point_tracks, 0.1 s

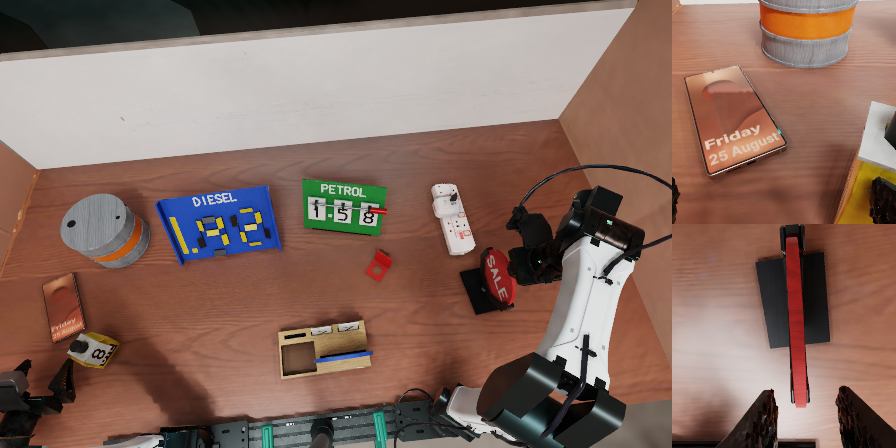R 363 93 710, 0 30 95, 99 -15 5, 30. L -609 299 757, -4 -72 69, 100 -4 1, 86. Camera 878, -2 -45 -89
0: (555.0, 258.3, 0.596)
1: (507.4, 272.7, 0.709)
2: (531.5, 268.9, 0.711)
10: (14.4, 429.0, 0.674)
11: (72.7, 364.3, 0.757)
12: (22.1, 366.7, 0.756)

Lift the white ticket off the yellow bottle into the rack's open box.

0: (555.0, 258.3, 0.595)
1: (507.2, 272.7, 0.709)
2: (531.6, 268.9, 0.711)
10: (19.0, 425.1, 0.680)
11: (77.7, 362.0, 0.763)
12: (28.3, 363.4, 0.764)
